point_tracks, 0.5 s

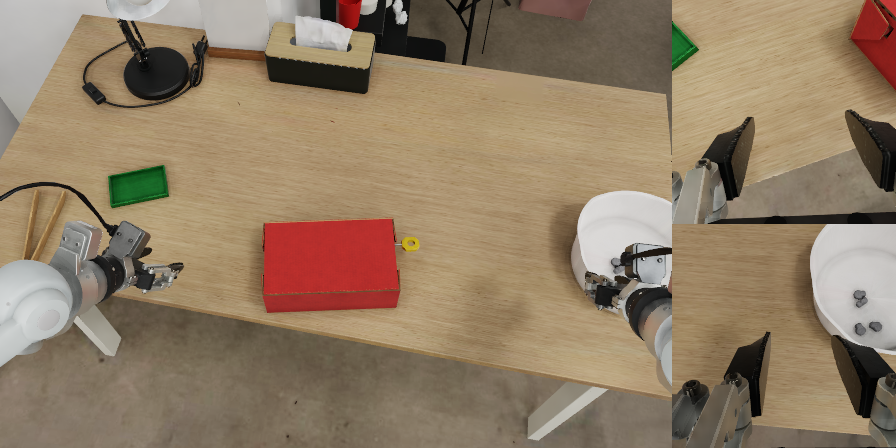R 396 81 888, 7 -15 99, 99 10 -6, 43. L -285 60 996, 27 -9 96, 90 38 -22, 59. Camera 1049, 0 -48 -88
0: (637.4, 301.2, 0.770)
1: (581.7, 276.2, 0.890)
2: (624.7, 280.8, 0.887)
10: (119.9, 271.7, 0.881)
11: (184.3, 269.4, 0.987)
12: (144.4, 250.6, 1.004)

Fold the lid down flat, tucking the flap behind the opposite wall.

0: (637.6, 301.2, 0.770)
1: (581.5, 276.0, 0.890)
2: (625.3, 280.8, 0.887)
10: (117.6, 270.9, 0.879)
11: (182.8, 268.6, 0.986)
12: (142.4, 249.5, 1.003)
